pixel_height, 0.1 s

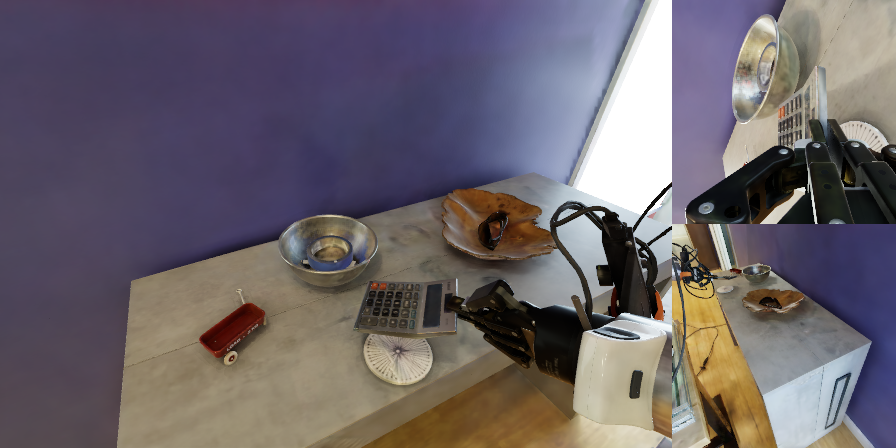R 164 335 314, -52 39 76, 50 86 -10, 9. Camera 446, -1 54 84, 100 1 0

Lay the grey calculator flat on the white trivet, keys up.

R451336069495495500491
